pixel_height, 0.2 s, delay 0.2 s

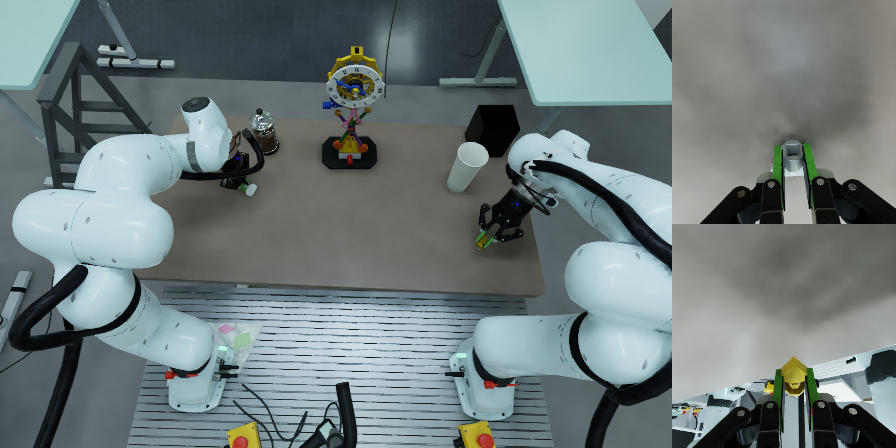R 433 981 437, -43 80 -43, 73 3 -68, 21. L -280 1028 646, 14 99 -5, 39 0 92, 20. Camera 1050, 1 90 44, 100 -1 0

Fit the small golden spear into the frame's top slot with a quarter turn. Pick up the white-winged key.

R474217166529475512479 L244185022500500500480
